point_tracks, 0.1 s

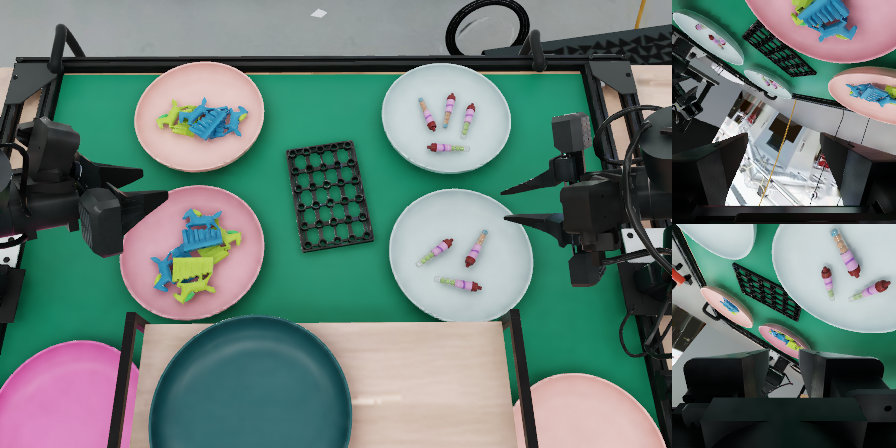R 209 -23 657, -81 7 58, 17 98 13, 25. L -222 -44 648, 77 -21 60, -63 -41 67, 68. Camera 749, 0 -39 -92
0: (626.3, 194.6, 0.588)
1: (510.5, 185.5, 0.654)
2: (515.5, 223.2, 0.660)
10: (32.3, 205.5, 0.576)
11: (131.2, 173.2, 0.677)
12: (161.3, 200.6, 0.619)

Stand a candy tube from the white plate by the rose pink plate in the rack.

0: (614.7, 194.0, 0.588)
1: (503.6, 192.0, 0.665)
2: (512.6, 227.2, 0.671)
10: (44.5, 202.4, 0.575)
11: (135.3, 181.2, 0.687)
12: (171.5, 200.4, 0.630)
